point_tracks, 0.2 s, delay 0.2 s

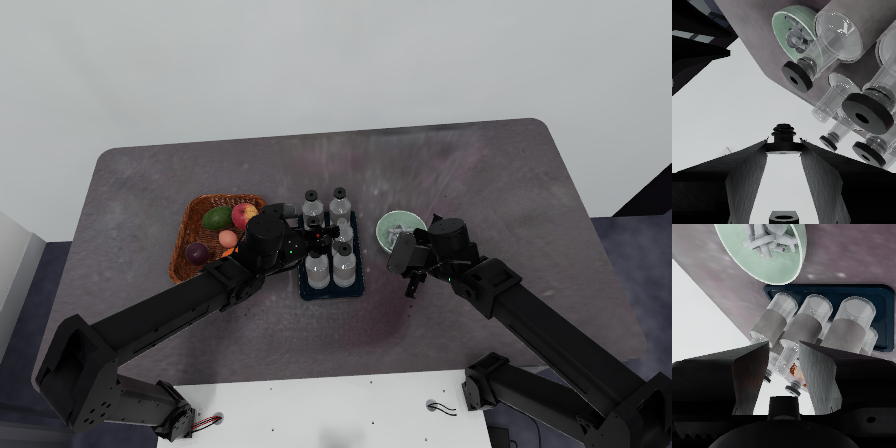R 143 52 841, -41 -17 90, -34 94 2, 24. L -11 15 820, 72 -31 62, -63 7 77, 28. Camera 920, -1 -51 -86
0: (438.7, 262.6, 0.733)
1: (406.2, 238.6, 0.840)
2: (399.0, 257.9, 0.841)
10: (284.6, 251.4, 0.746)
11: (323.8, 231.8, 0.838)
12: (338.0, 230.5, 0.801)

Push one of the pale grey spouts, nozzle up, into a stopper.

0: (446.5, 242.4, 0.745)
1: (422.4, 230.5, 0.864)
2: (419.3, 250.7, 0.862)
10: (295.4, 238.8, 0.747)
11: (331.8, 221.6, 0.841)
12: (339.1, 223.4, 0.828)
